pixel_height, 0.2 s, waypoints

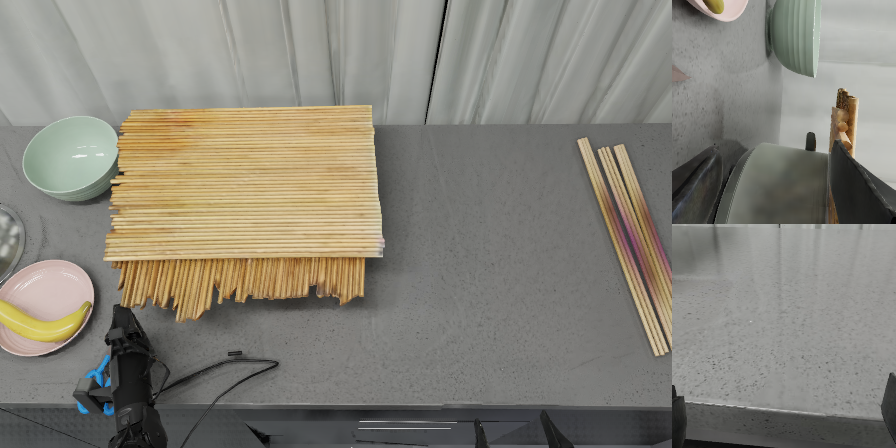R 254 955 171, -11 27 96, 99 1 11, 100. L -371 907 327, -31 21 93, 0 -98 22, 60. Camera 1011, -2 87 49, 100 3 0

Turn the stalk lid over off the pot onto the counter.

L129302138518501505499
